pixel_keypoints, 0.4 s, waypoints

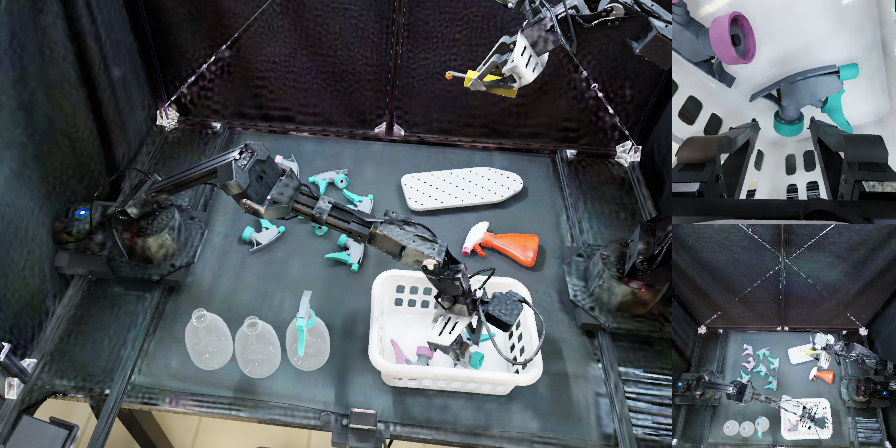R 226 -234 867, -64 23 73, -44 67 -60, 19. L 235 223 946, 38 80 47, 55 -61 57, 42. Camera 900, 0 -66 -75

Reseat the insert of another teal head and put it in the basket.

R708230500641278493638288507 L600530424622592442620636422
